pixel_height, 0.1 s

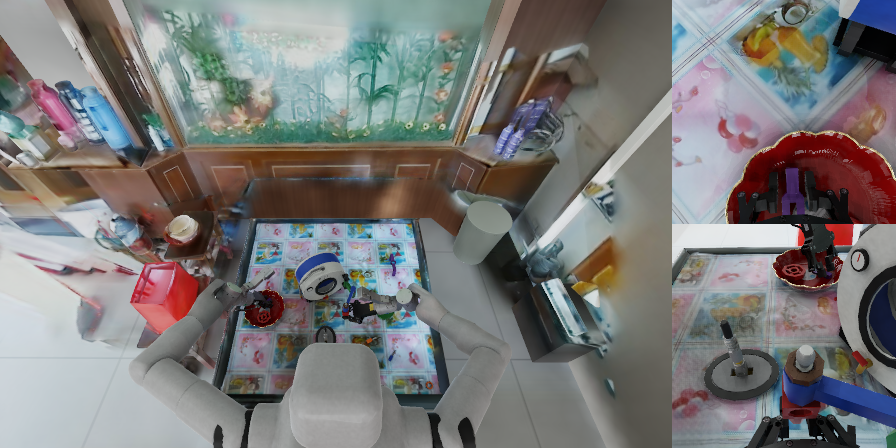R 48 1158 492, -87 49 0, 0 0 100, 16. L -285 1214 579, 34 86 37, 74 0 -68, 26. Camera 1237, 1 77 64, 100 -1 0

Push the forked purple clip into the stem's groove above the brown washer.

R346314079500500500484 L267300017500500500492
